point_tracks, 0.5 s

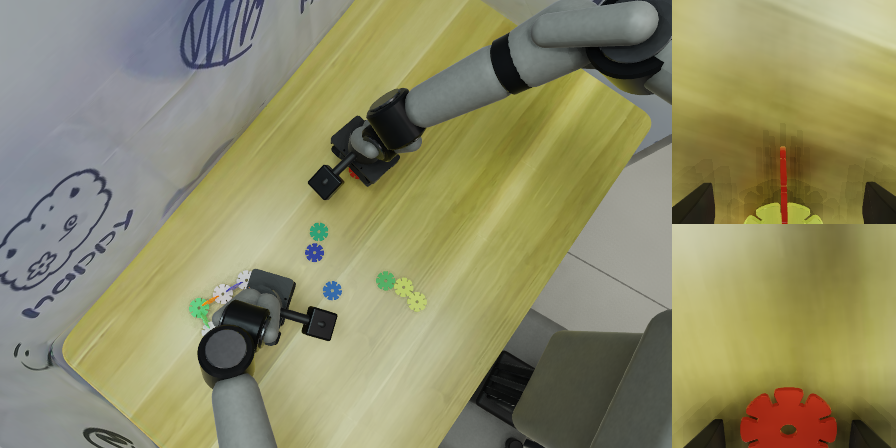R 42 -101 900, -6 24 97, -69 -72 13, 44. L -107 140 831, 0 20 98, -28 94 -19, 53. Camera 875, 0 -19 -98
0: (367.6, 140.6, 0.784)
1: (372.0, 180.0, 0.896)
2: (347.2, 154.9, 0.904)
10: (260.1, 306.0, 0.714)
11: (264.3, 330.3, 0.824)
12: (277.8, 287.2, 0.838)

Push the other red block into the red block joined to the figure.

0: (368.4, 141.5, 0.783)
1: (369.8, 178.5, 0.896)
2: (349.4, 157.9, 0.903)
10: (260.5, 304.7, 0.714)
11: (269.4, 313.3, 0.830)
12: (273.1, 301.5, 0.834)
